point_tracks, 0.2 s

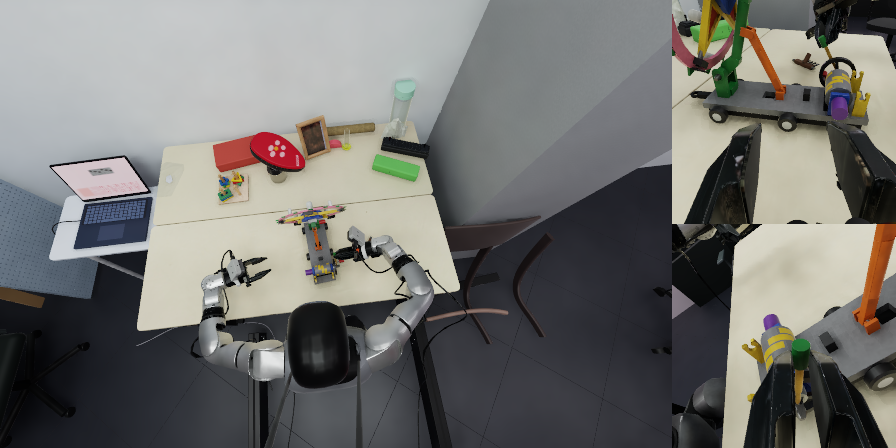R 3 106 920, -94 22 25, 6 -62 78, 9. L -230 135 891, 90 -33 28, 42 84 -35, 38. Camera 994, -2 -38 -93
0: (371.3, 248.3, 0.890)
1: (336.6, 258.3, 0.909)
2: (337.1, 252.2, 0.931)
10: (228.9, 279.1, 0.858)
11: (268.7, 272.9, 0.881)
12: (263.1, 257.3, 0.901)

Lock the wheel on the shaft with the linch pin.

0: (371.3, 249.0, 0.892)
1: (336.7, 258.1, 0.914)
2: (337.1, 253.9, 0.930)
10: (229.0, 279.1, 0.858)
11: (268.8, 273.0, 0.881)
12: (263.1, 257.2, 0.901)
